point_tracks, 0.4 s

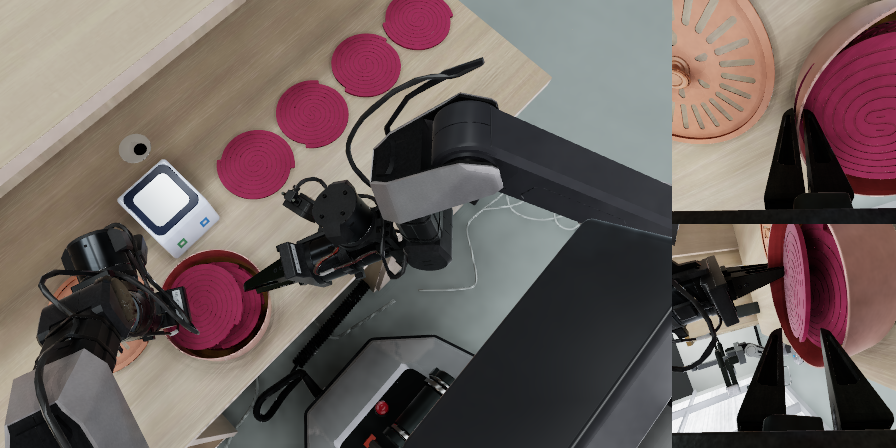R -106 83 785, -88 35 31, 40 19 90, 26. L -247 130 809, -3 18 98, 97 -24 7, 3. Camera 856, 0 -31 -95
0: (336.1, 255.3, 0.747)
1: (249.7, 282.7, 0.764)
2: (267.1, 285.9, 0.806)
10: (133.4, 314.6, 0.691)
11: (168.8, 314.2, 0.810)
12: (152.4, 318.3, 0.808)

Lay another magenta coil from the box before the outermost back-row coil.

0: (316.8, 263.1, 0.760)
1: (232.2, 290.3, 0.776)
2: (249.9, 293.1, 0.817)
10: (133.7, 314.5, 0.691)
11: (167.6, 314.5, 0.810)
12: (153.6, 318.0, 0.808)
